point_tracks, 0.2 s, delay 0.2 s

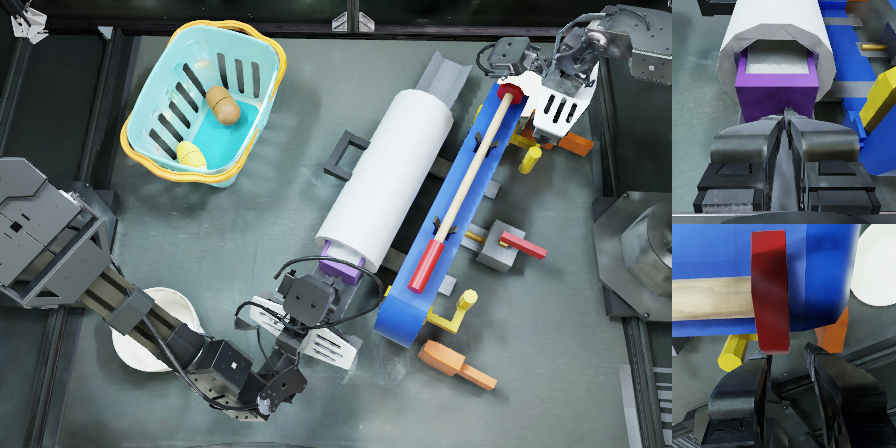R 315 -141 860, 1 36 93, 47 -82 32, 26. L -2 86 815, 43 -55 71, 88 43 -20, 0. Camera 855, -1 -36 -93
0: (575.3, 83.3, 0.749)
1: (539.7, 142.3, 0.853)
2: (550.6, 119.0, 0.868)
10: (293.9, 343.0, 0.729)
11: (341.0, 287.3, 0.813)
12: (328.7, 281.0, 0.817)

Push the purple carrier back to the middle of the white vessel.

0: (575.3, 83.2, 0.748)
1: (539.7, 142.4, 0.853)
2: (550.6, 118.9, 0.867)
10: (308.7, 313.6, 0.753)
11: (352.7, 259.6, 0.834)
12: (340.6, 253.5, 0.837)
